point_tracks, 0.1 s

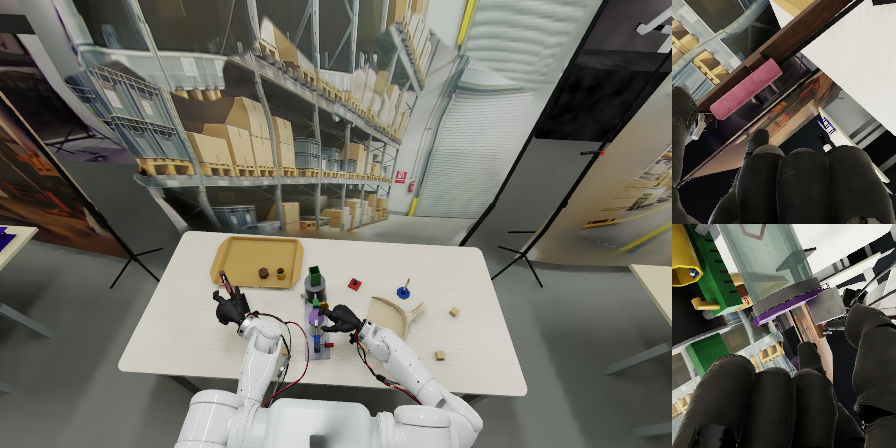R -55 366 1118, -96 28 -2, 27 90 -35, 35, tips 9 -113 205, 13 -159 198, -3 -123 128, 10 -123 116, 29 -121 107. L -422 269 1151, -19 -75 64, -98 13 -14, 56, tips -22 110 225, -14 176 208, -14 122 126, 0 125 114, 14 123 106. Camera 1255, 3 -66 -75
0: (351.8, 311.7, 1.121)
1: (319.6, 313.5, 1.128)
2: (323.2, 328.1, 1.109)
3: (0.009, -0.113, 0.205)
4: (0.013, -0.159, 0.198)
5: (-0.003, -0.123, 0.128)
6: (0.010, -0.123, 0.116)
7: (0.029, -0.121, 0.107)
10: (226.1, 322.7, 1.074)
11: (217.6, 294.7, 1.146)
12: (237.7, 291.6, 1.156)
13: (-0.022, 0.110, 0.225)
14: (-0.014, 0.176, 0.208)
15: (-0.014, 0.122, 0.126)
16: (0.000, 0.125, 0.114)
17: (0.014, 0.123, 0.106)

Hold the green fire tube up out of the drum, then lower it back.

0: (355.7, 310.7, 1.117)
1: (323.3, 312.3, 1.124)
2: (327.2, 327.5, 1.104)
3: (0.009, -0.114, 0.205)
4: (0.014, -0.159, 0.198)
10: (229.4, 325.3, 1.067)
11: (224.7, 295.5, 1.144)
12: (245.4, 294.8, 1.150)
